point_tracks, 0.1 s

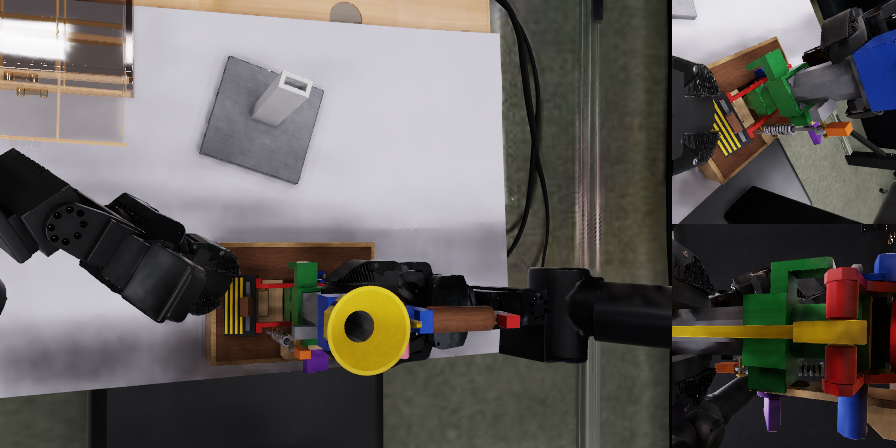R -5 94 637, -87 -2 -50, -1 100 -2, 38. L -128 65 684, 43 33 84, -50 86 -9, 0. Camera 876, 30 -4 -95
0: (424.8, 310.0, 0.697)
1: (331.5, 287.8, 0.637)
2: (331.1, 344.8, 0.636)
10: (143.8, 250.8, 0.583)
11: (214.2, 291.3, 0.683)
12: (223.7, 275.4, 0.685)

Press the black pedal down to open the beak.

0: (424.9, 309.9, 0.699)
1: (331.0, 306.1, 0.641)
2: (330.9, 325.6, 0.641)
10: (112.9, 237.3, 0.558)
11: (191.1, 280.3, 0.659)
12: (200.8, 263.8, 0.660)
